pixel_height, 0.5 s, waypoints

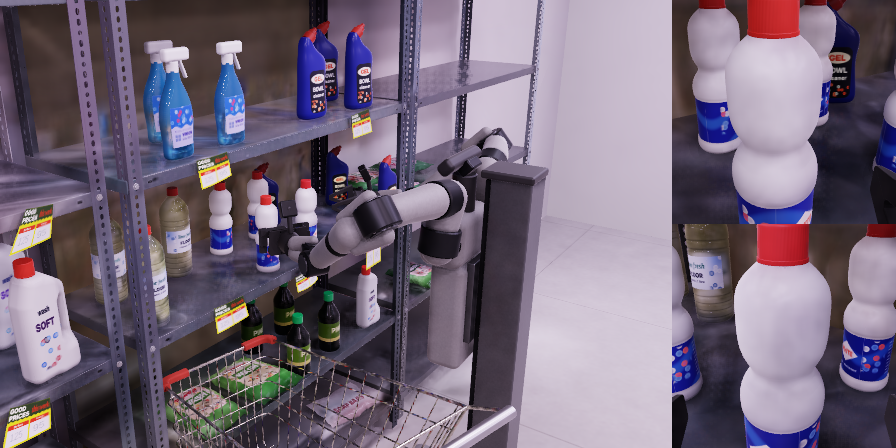R -5 657 1987, -100 0 -10, -10 0 100, 89. L -157 656 1747, -41 0 91, 91 0 41, 89. Base. Camera 802, 0 34 94, 100 0 0

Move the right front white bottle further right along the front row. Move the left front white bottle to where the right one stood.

R314201152499498501500 L271221154501503502500 B500500500
